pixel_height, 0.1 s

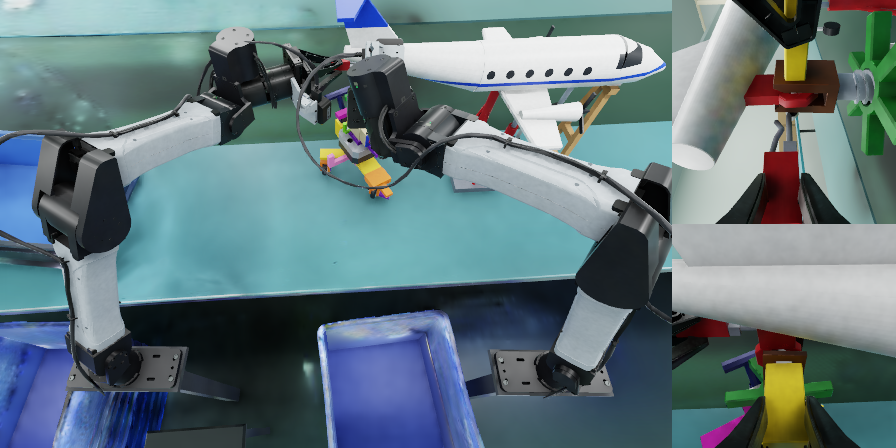R 62 429 521, -6 34 94, 100 3 5, 20. L -6 424 577, 91 3 42, -4 100 0, 17. Camera 714, -1 87 49, 100 1 0

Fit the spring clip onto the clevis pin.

R372090285500500500497 L336068288499500501485
